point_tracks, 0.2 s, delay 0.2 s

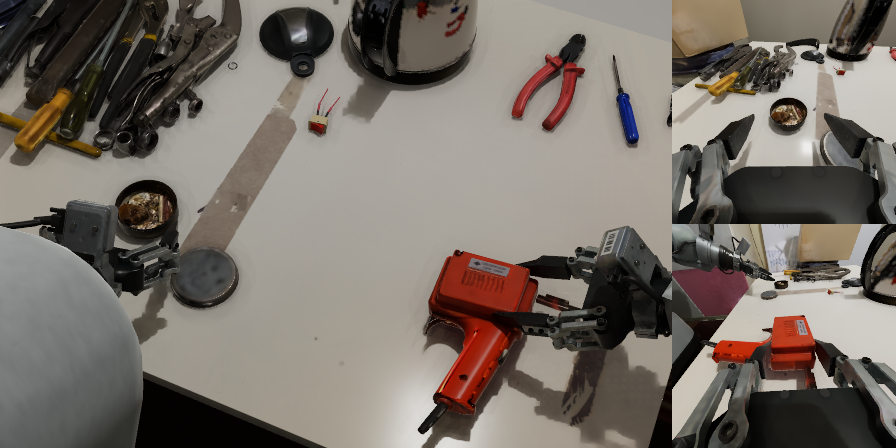R 169 66 1040, -84 -4 54, 38 -75 54, 57. L -208 -7 1099, 16 -48 86, 98 15 -10, 93. Camera 952, 0 -56 -83
0: (634.1, 302.1, 0.975)
1: (499.2, 324.9, 1.019)
2: (522.5, 261.9, 1.060)
10: (89.8, 278.6, 0.995)
11: (185.6, 225.4, 1.093)
12: (79.1, 208.6, 1.104)

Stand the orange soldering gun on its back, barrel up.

0: (646.6, 242.4, 0.937)
1: (523.0, 284.8, 1.004)
2: (539.4, 234.1, 1.036)
10: (89.7, 278.6, 0.995)
11: (185.7, 225.4, 1.093)
12: (78.8, 208.7, 1.104)
